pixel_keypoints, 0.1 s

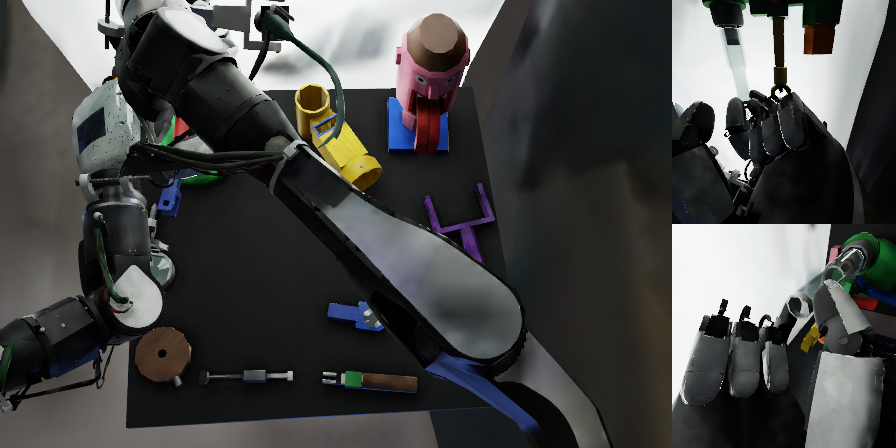R -129 -201 739, -1 38 92, 46 82 -33, 20, tips 42 89 60, 44 43 66, 24 70 -1, 38 69 -17, 50 68 -32. L -141 -131 729, 76 -51 41, -58 -81 7, 43, tips 22 -101 77, 22 -31 79, 20 -72 15, 37 -71 4, 53 -69 -8. Camera 854, 0 -37 -93

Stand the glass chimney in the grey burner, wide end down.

R361120503378214498386234507t500500500 L271396501353280501389357501t500500500i500500500
